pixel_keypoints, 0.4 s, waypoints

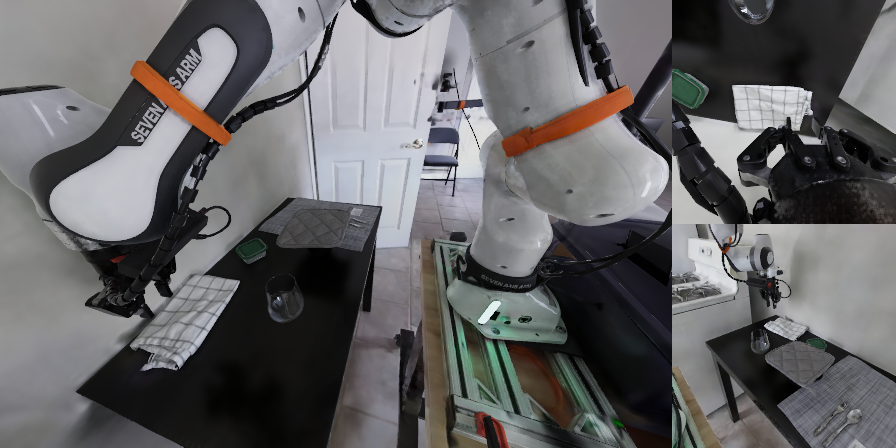R -345 150 404, -9 82 56, -10 55 -83, 39. Camera 481, -4 -84 -54

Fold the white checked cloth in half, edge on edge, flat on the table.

R280610589320646567297685587
